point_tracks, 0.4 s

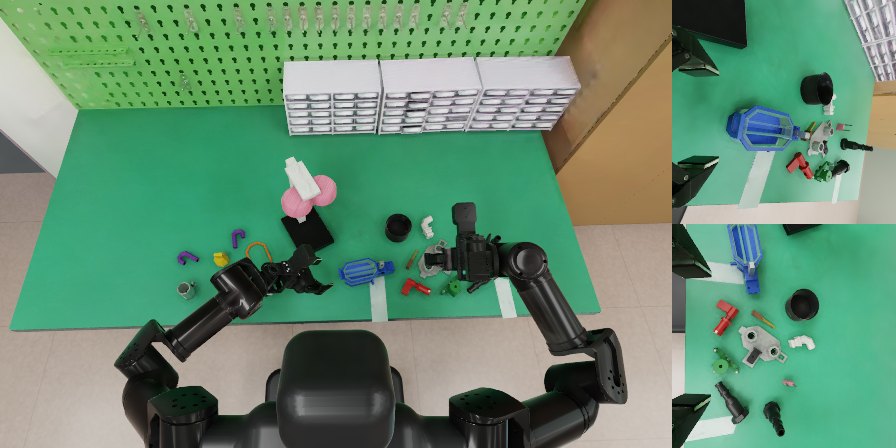R 296 92 1084, -1 8 100, 100 -2 1, 107. L -32 150 1231, 72 2 69, 41 79 -45, 80. Camera 1248, 0 -45 -89
0: (462.5, 259.0, 0.964)
1: (424.1, 259.5, 1.083)
2: (472.2, 258.3, 1.085)
10: (293.3, 276.6, 1.148)
11: (331.9, 288.4, 1.208)
12: (318.7, 260.0, 1.254)

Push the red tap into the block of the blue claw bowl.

0: (462.6, 258.9, 0.964)
1: (424.1, 259.5, 1.083)
2: (472.2, 258.3, 1.085)
10: (301.9, 276.1, 1.170)
11: (339.5, 289.9, 1.225)
12: (329.2, 260.6, 1.270)
